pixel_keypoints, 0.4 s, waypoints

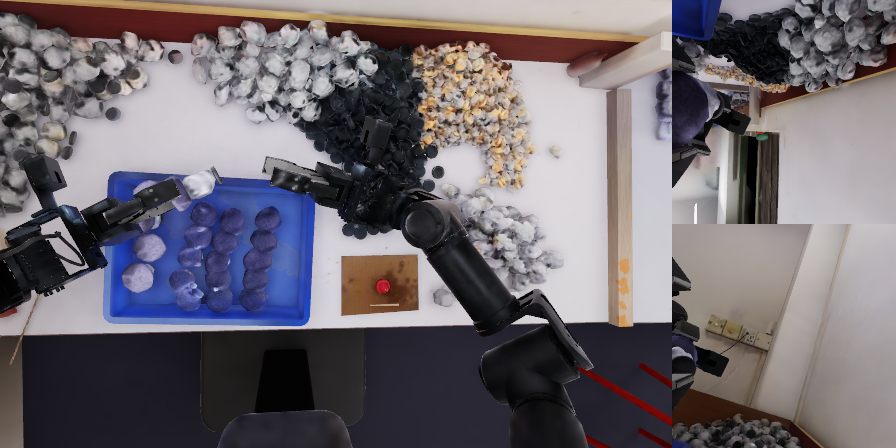R -98 -81 607, -89 -19 -42, -33 -37 87, 62. L -245 -47 602, 86 -47 19, 20 -5 -98, 56. Camera 854, 12 2 -99

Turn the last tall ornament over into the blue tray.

R525452472463437465450414476 L244539468330490532328495503
